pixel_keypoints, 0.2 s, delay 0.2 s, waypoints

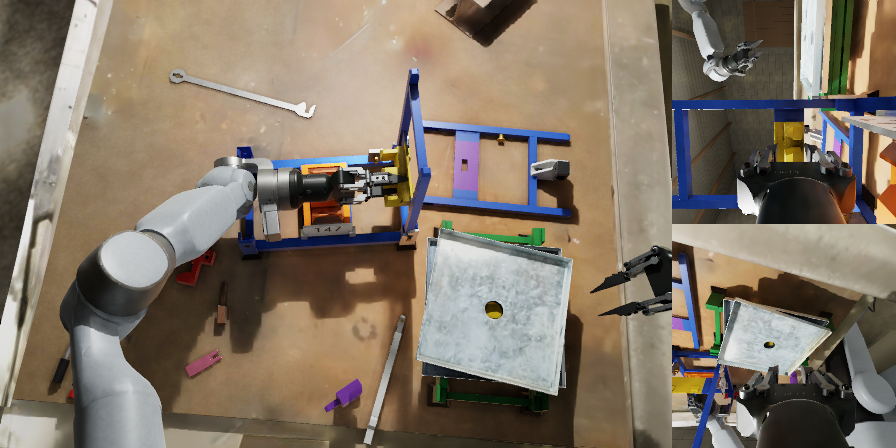R 394 115 945, -63 40 67, 20 91 -36, 33. L 111 -68 1105, 100 -4 1, 0 32 95, 41. Camera 1149, 0 -32 -95

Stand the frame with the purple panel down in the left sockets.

R842573500758592499769639501 L476445500544450503546428498
